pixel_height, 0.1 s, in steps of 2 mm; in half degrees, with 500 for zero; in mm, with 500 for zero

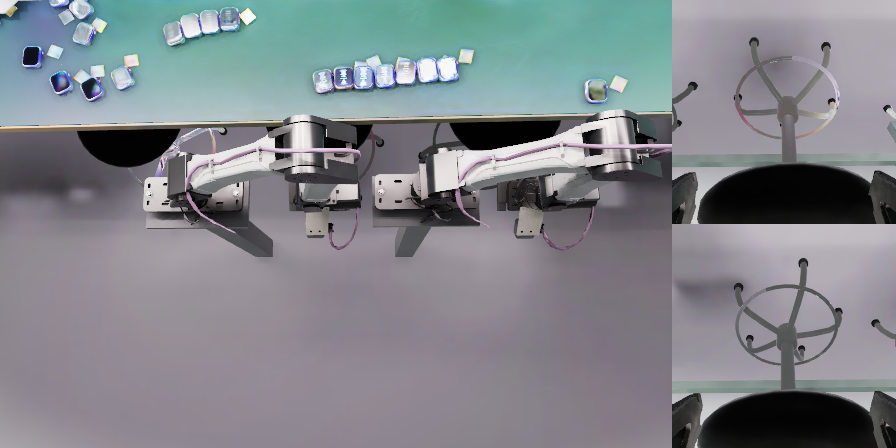R 360 1289 299, 0 97 25, -100 0 0, 89. L -118 1288 305, 0 97 26, -100 0 0, 89. Camera 1783, -6 98 18, 100 6 0

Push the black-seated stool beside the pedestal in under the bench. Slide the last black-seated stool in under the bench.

done
